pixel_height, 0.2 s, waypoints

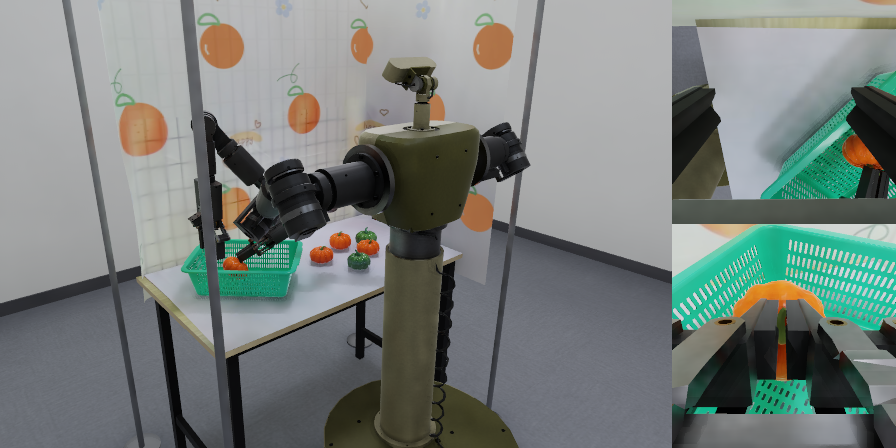R -296 634 1444, -82 48 -32, -38 -2 93, 5. L -333 535 1232, -2 100 -1, -63 0 78, 78. Camera 746, 0 34 94, 100 0 0

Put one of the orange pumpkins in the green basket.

R242260099499500500495 L212254211500500500500
